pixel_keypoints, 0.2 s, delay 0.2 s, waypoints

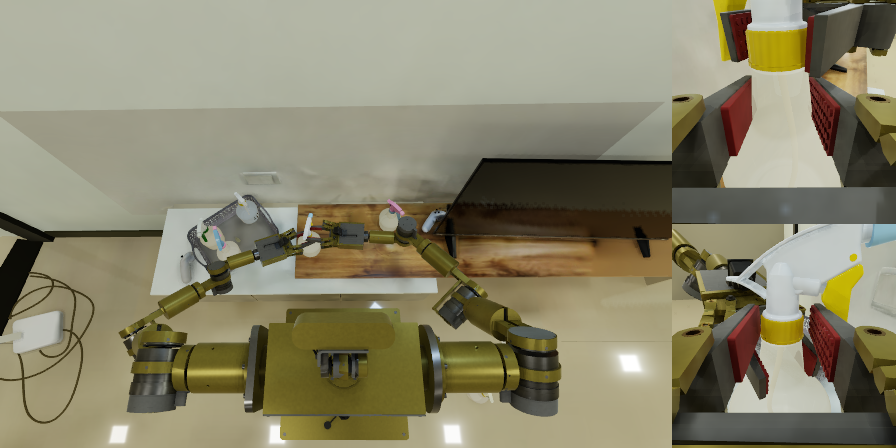R -97 35 1281, -99 -5 9, 8 -91 40, 36. L -100 50 1312, 90 -29 34, 41 83 -37, 35. Camera 1410, -2 -39 -92

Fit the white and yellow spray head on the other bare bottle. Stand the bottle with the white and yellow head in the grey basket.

R509517499476527496478502500 L444533498475522503473515493
